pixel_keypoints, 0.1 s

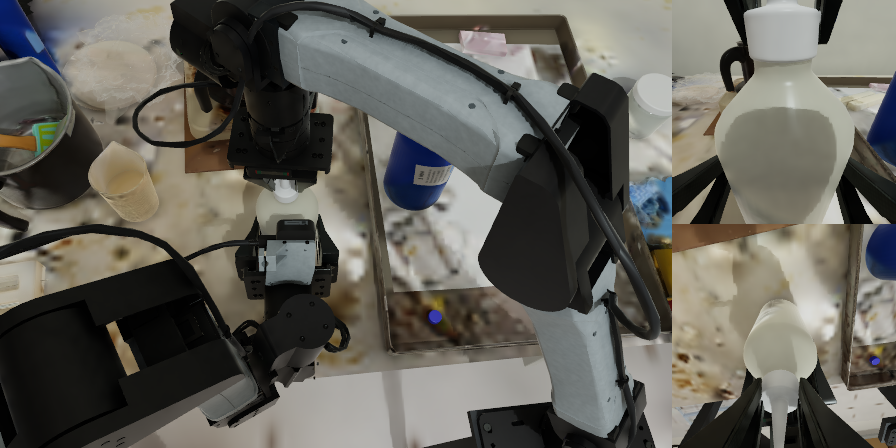R -58 -50 598, -4 42 91, 100 6 1, 29. L -62 2 668, -6 -85 53, 100 -2 8, 75. Camera 702, 6 -44 -90

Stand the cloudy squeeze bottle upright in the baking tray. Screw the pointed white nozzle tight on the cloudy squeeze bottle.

R444337496433428498464443491 L453629503483500504417503502
